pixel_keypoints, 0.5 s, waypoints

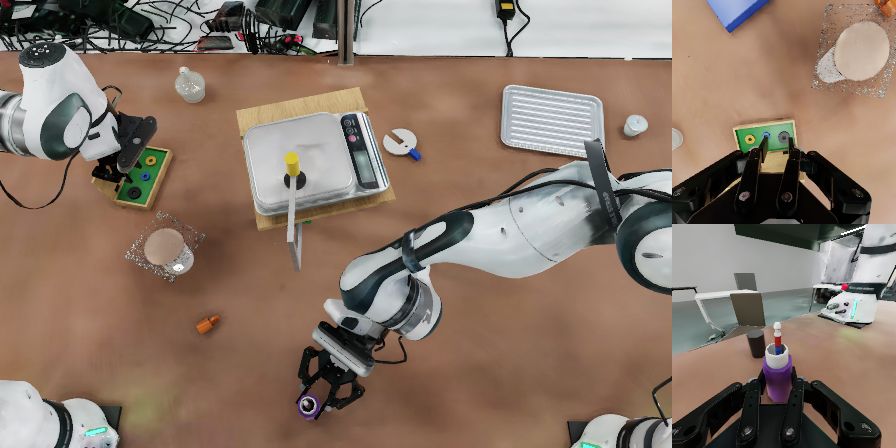R -49 349 914, -55 83 6, -79 -55 27, 41. L -452 -116 1050, 0 42 91, -34 85 -39, 36. Camera 1023, -1 -42 -91

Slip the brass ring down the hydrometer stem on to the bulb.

R509695500479776506471765494 L276367529294427527303400525
